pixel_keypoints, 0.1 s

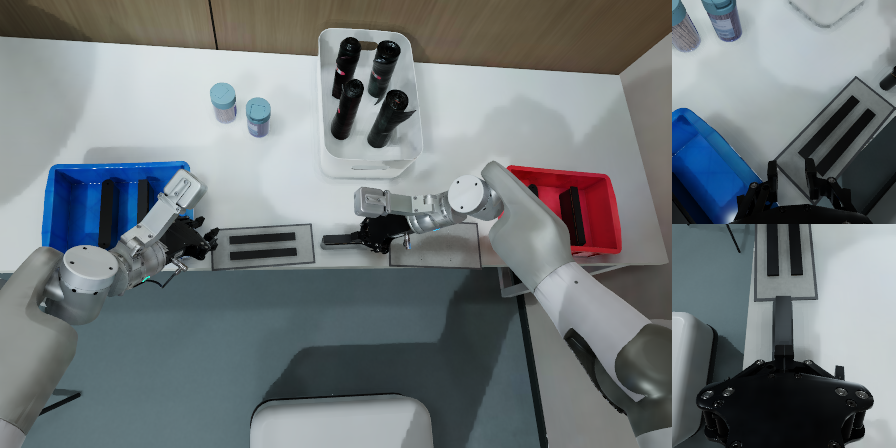R 43 25 871, -71 25 65, -7 -96 29, 0. L -229 8 775, 31 -27 91, 81 58 -10, 26. Camera 875, 15 -29 -94

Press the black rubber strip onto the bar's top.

R571498503521528502520513503 L297535487355509493323487490
